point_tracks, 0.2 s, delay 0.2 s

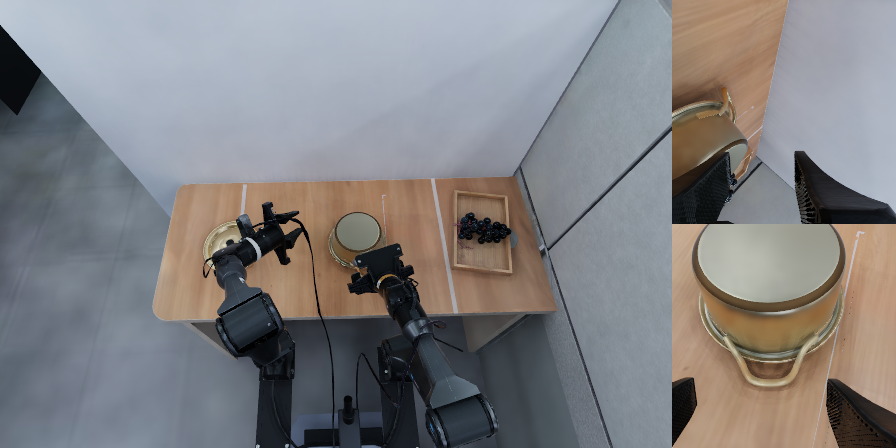R 96 122 1015, -17 -13 98, 95 -27 13, 84. L -105 -5 1014, 60 -42 68, -24 -90 -36, 43. Camera 1037, -2 -49 -87
0: (386.7, 284.2, 0.898)
1: (353.9, 276.9, 1.008)
2: (391.8, 265.3, 1.022)
10: (261.5, 243.2, 0.933)
11: (292.0, 210.9, 1.003)
12: (298.7, 233.0, 1.025)

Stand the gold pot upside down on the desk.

done
